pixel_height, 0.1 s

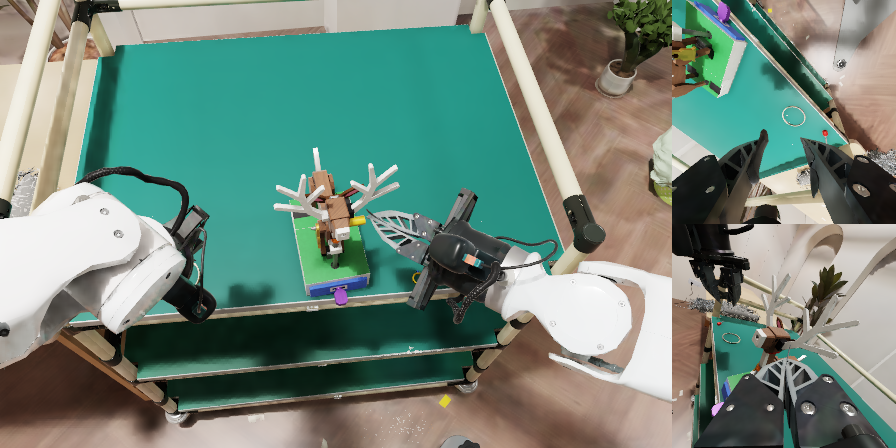R 50 554 336, -80 21 56, 42 -47 77, 0. L -200 585 292, -11 90 42, -64 26 -73, 41. Camera 746, 1 86 51, 100 -1 0

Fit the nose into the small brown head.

R373219191 L152269141494491506501
